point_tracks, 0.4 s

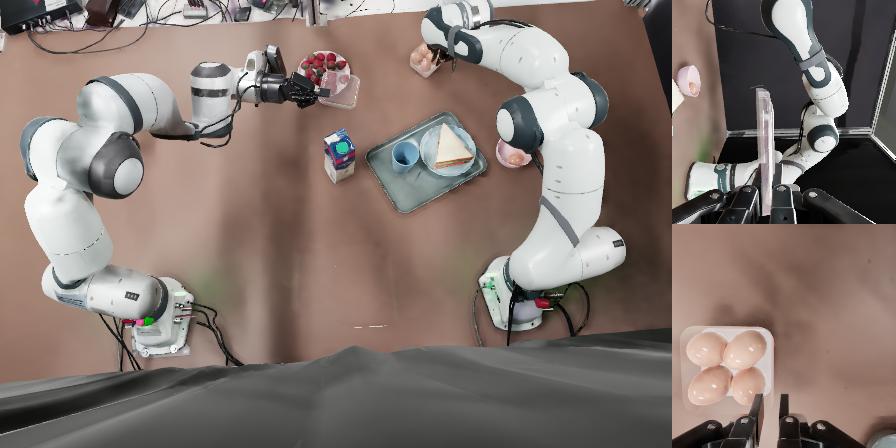R 333 -543 1397, 1 27 96, 72 67 -19, 16. L -27 -337 1098, 98 15 -15, -10 -28 -95, 9. Camera 1304, -1 -26 -97
0: (445.7, 33.9, 1.281)
1: (432.7, 56.3, 1.400)
2: (441.1, 62.7, 1.393)
10: (281.3, 89.5, 1.116)
11: (324.9, 90.9, 1.084)
12: (326.3, 97.3, 1.112)

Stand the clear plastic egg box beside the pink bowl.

0: (448.5, 35.0, 1.302)
1: (435.3, 56.8, 1.421)
2: (443.4, 63.2, 1.414)
10: (281.2, 89.4, 1.116)
11: (325.0, 91.8, 1.088)
12: (326.0, 96.3, 1.107)
